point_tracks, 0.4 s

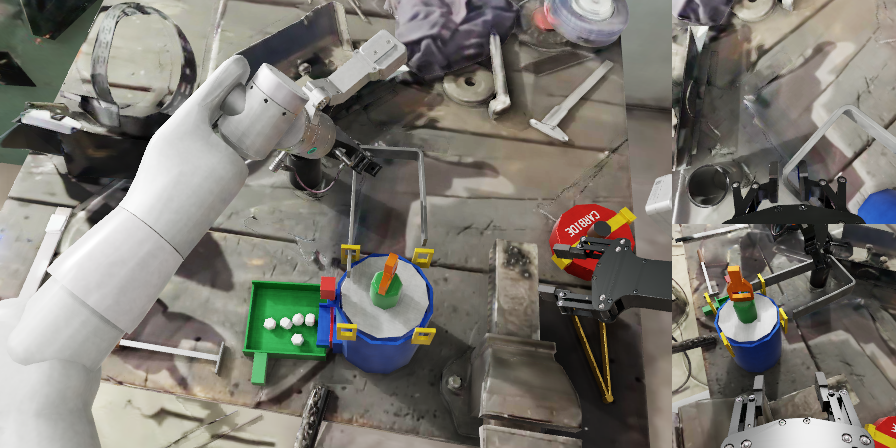R 247 53 658, -73 -7 68, 46 -79 41, 48. L 33 -101 850, 42 4 91, 67 66 -34, 18. Camera 879, 0 -46 -89
0: (686.8, 288.2, 0.576)
1: (553.2, 299.1, 0.644)
2: (571.9, 247.7, 0.672)
10: (321.6, 137.7, 0.741)
11: (368.6, 160.8, 0.843)
12: (350.3, 144.0, 0.856)

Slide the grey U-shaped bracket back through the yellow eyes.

0: (686.8, 288.0, 0.576)
1: (553.2, 299.3, 0.643)
2: (571.9, 247.7, 0.672)
10: (319.0, 163.5, 0.726)
11: (363.1, 180.0, 0.831)
12: (353.3, 170.9, 0.838)
